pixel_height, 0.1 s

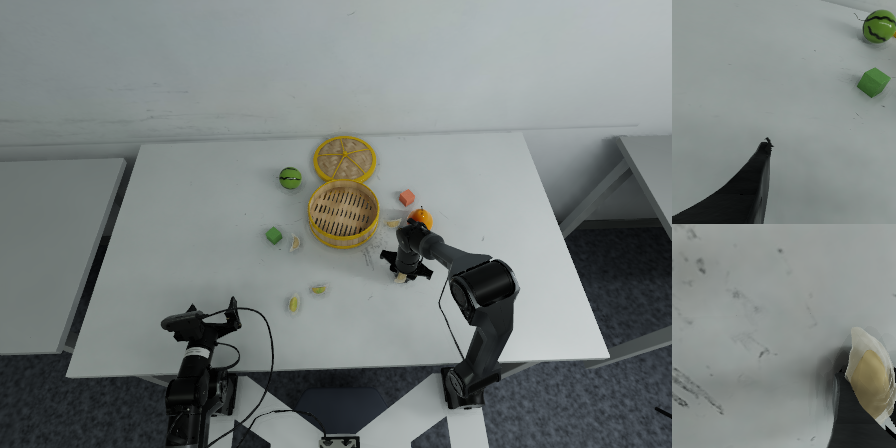R 175 981 421, 2 100 -2, 88 -2 -47, 25. L -313 867 293, -4 39 92, 98 -18 12, 100. Camera 996, -1 86 52, 100 2 0

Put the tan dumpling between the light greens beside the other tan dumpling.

R403275015500500500498 L213305131500500500496
